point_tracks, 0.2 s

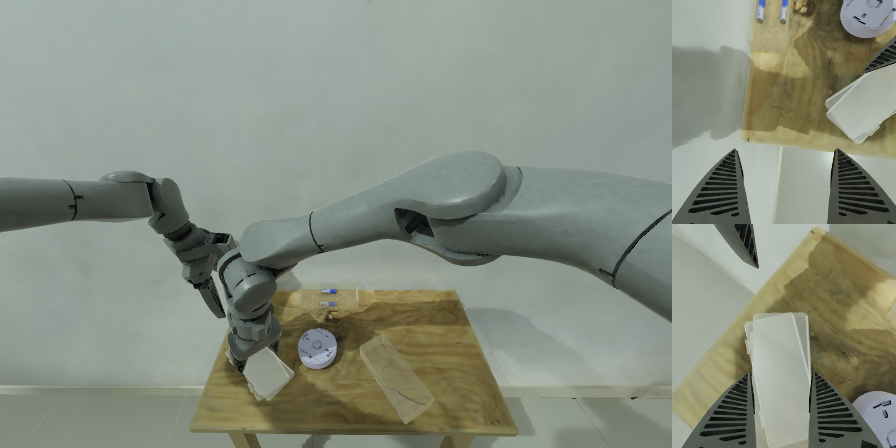R -190 324 657, -14 72 68, 79 -33 51, 76. L -304 196 755, 17 74 65, 9 64 -76, 119. Base. Camera 658, -1 -84 -54
0: (254.5, 336.0, 0.575)
1: (238.1, 369.7, 0.632)
2: (275.6, 346.6, 0.681)
10: (206.2, 266.7, 0.678)
11: (220.8, 316.9, 0.702)
12: (231.9, 274.8, 0.808)
base: (0.000, 0.000, 0.000)

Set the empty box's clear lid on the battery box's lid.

0: (254.3, 336.8, 0.578)
1: (238.7, 369.7, 0.636)
2: (274.7, 347.4, 0.683)
10: (206.3, 266.6, 0.678)
11: (221.0, 316.9, 0.702)
12: (232.0, 274.6, 0.808)
